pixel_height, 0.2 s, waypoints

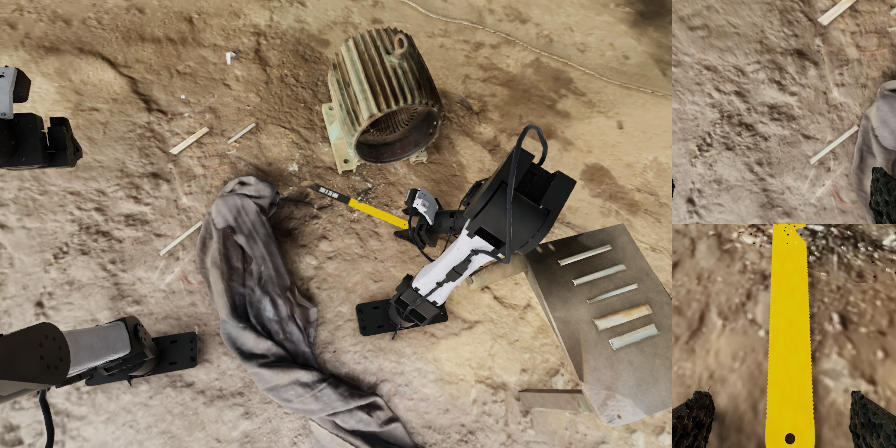R 245 764 371, -68 68 28, 39 1 92, 68. L -391 458 310, -9 89 45, 99 1 17, 94. Camera 778, 9 90 42, 100 -10 0

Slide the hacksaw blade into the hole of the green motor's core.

R404223009500500496501 L041153320
